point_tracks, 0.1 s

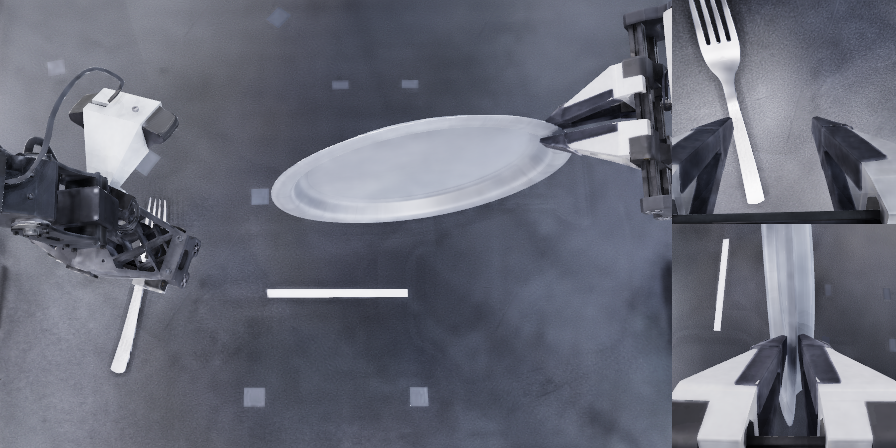R 172 -72 586, -78 13 61, -2 -98 19, 5. L -184 34 733, 16 27 95, 94 25 -23, 43. Camera 785, -1 -28 -96
0: (722.6, 97.5, 0.513)
1: (555.8, 148.4, 0.584)
2: (553.6, 117.3, 0.589)
10: (90.4, 226.1, 0.619)
11: (176.7, 267.6, 0.726)
12: (119.7, 250.8, 0.740)

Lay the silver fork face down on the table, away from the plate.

0: (722.6, 97.7, 0.513)
1: (555.5, 145.4, 0.584)
2: (553.7, 120.9, 0.588)
10: (89.1, 231.8, 0.624)
11: (158.6, 272.0, 0.737)
12: (95.6, 260.0, 0.740)
